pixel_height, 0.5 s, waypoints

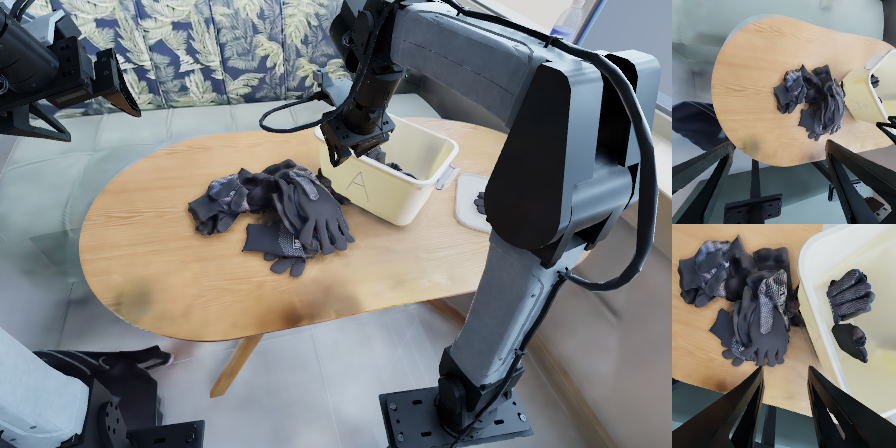R 46 353 487, -14 95 29, 83 -4 55, 48. L -298 262 403, 17 89 42, 92 -29 25, 97. Camera 544, 6 74 67, 100 -8 0

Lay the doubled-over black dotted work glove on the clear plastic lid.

R274192153516550507501 L096120282500500500501
